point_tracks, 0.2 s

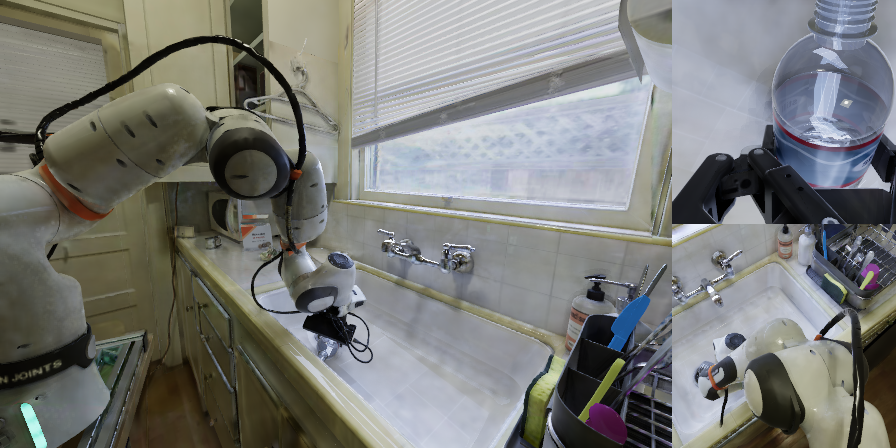R -15 378 872, -7 84 54, -93 -26 26, 63. Camera 566, 0 -98 -18
0: (334.1, 315.8, 0.807)
1: (343.4, 344.4, 0.861)
2: (319.9, 335.0, 0.883)

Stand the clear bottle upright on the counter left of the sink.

0: (332.7, 311.7, 0.803)
1: (336.1, 338.4, 0.863)
2: (323.9, 333.5, 0.874)
